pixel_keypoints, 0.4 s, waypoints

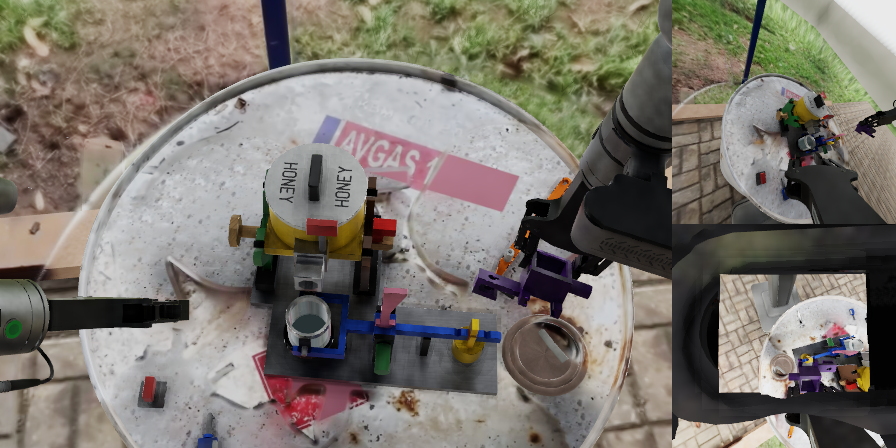R 198 34 751, -12 52 85, -94 -34 7, 38. L -159 77 738, 54 6 84, 84 -3 -54, 32. Camera 846, 0 -51 -86

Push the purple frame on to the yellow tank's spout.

R663439461621560465600547459 L256641480391608470366662461
